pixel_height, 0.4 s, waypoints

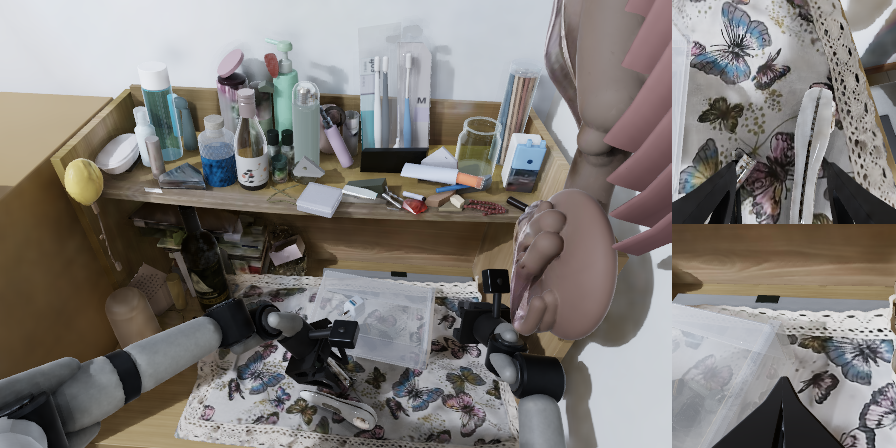R 266 674 540, -22 45 87, 97 18 16, 0. L 21 707 409, 64 75 -17, -26 1 -96, 52. Camera 803, 1 65 76, 100 -2 0

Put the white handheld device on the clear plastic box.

R462307130500500500500 L334389078499516499499
